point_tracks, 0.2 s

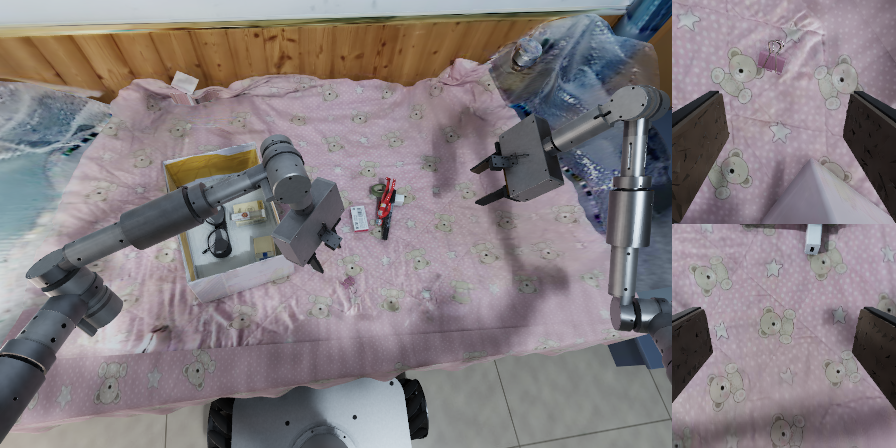R 326 -88 813, -47 35 81, 2 -91 41, 74. L -21 66 774, 22 59 78, -53 74 -41, 59. Camera 872, 6 -41 -91
0: (529.2, 158.4, 0.715)
1: (484.1, 203.6, 0.794)
2: (478.3, 167.2, 0.832)
10: (310.4, 221.4, 0.681)
11: (315.7, 269.4, 0.758)
12: (335.8, 240.9, 0.790)

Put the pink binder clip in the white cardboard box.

0: (529.3, 158.3, 0.715)
1: (484.2, 203.6, 0.794)
2: (478.3, 167.2, 0.832)
10: (334.3, 238.9, 0.710)
11: (327.8, 279.8, 0.794)
12: (353.0, 257.5, 0.820)
